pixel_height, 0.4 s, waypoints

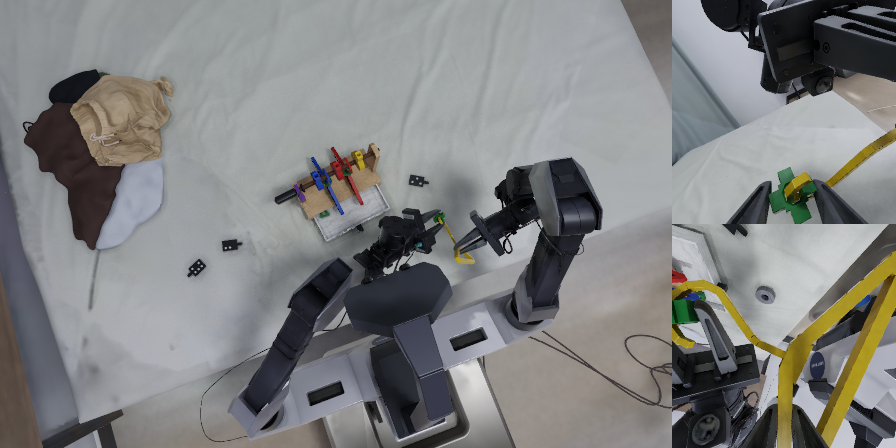R 292 1067 102, -77 42 -48, 59 19 -79, 9. L 252 1111 181, 79 35 51, 34 46 -82, 30. Camera 1302, 0 99 15, 100 0 0

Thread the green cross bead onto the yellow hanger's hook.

R465253202537482520491 L438219191500500500470
